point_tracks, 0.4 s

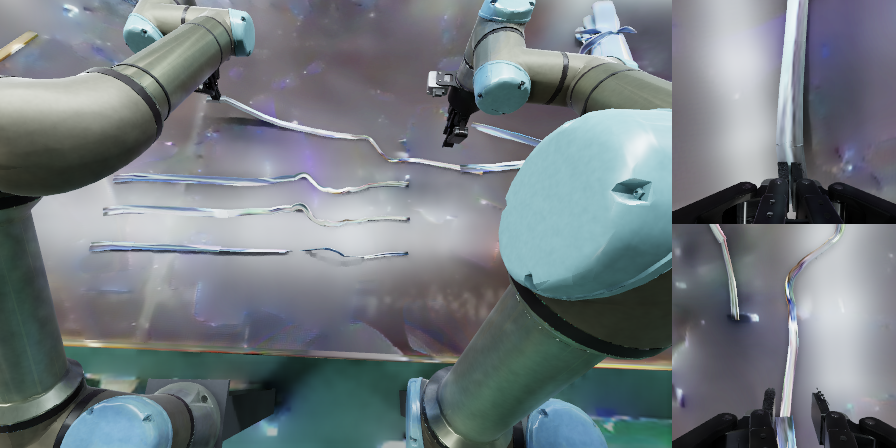R 268 -208 810, 0 42 91, 14 -90 41, 32. L -325 -345 917, 0 42 91, -17 90 -41, 4. Camera 765, 0 -42 -91
0: (466.8, 98.5, 0.701)
1: (449.0, 145.4, 0.800)
2: (449.0, 127.9, 0.821)
10: (198.7, 56.8, 0.808)
11: (213.6, 98.7, 0.912)
12: (216.4, 92.0, 0.922)

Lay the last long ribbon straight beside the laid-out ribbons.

0: (437.8, 95.1, 0.710)
1: (423.4, 141.9, 0.808)
2: (424.8, 124.8, 0.829)
10: (145.6, 65.1, 0.825)
11: (166.6, 104.7, 0.930)
12: (168.9, 99.1, 0.938)
